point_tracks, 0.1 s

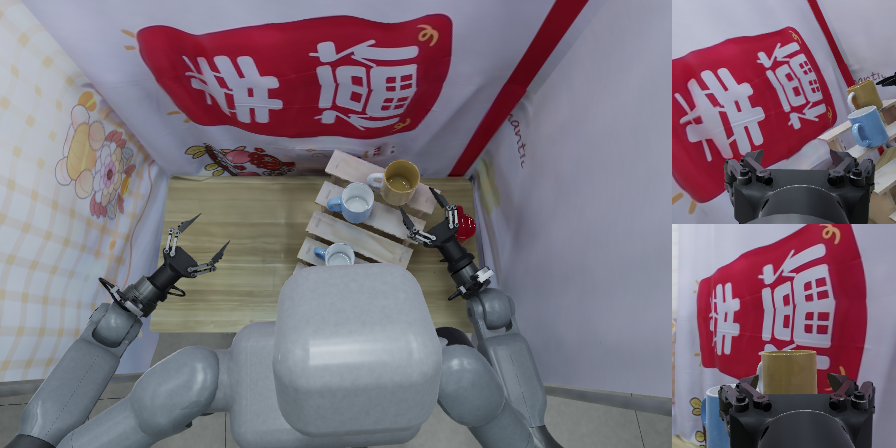R 190 -60 1036, -54 -83 14, 84 -52 16, 89. L -278 12 991, 66 -72 22, 68 70 23, 88. Camera 1331, 0 -30 -96
0: (445.3, 241.0, 1.019)
1: (397.4, 210.8, 1.027)
2: (434.3, 187.3, 1.045)
10: (174.6, 268.2, 0.965)
11: (231.3, 245.4, 1.003)
12: (195.8, 212.3, 0.979)

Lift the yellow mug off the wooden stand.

0: (443.8, 239.4, 1.019)
1: (395.8, 209.2, 1.028)
2: (433.1, 185.6, 1.045)
10: (174.6, 268.1, 0.965)
11: (231.5, 245.5, 1.003)
12: (195.6, 212.2, 0.979)
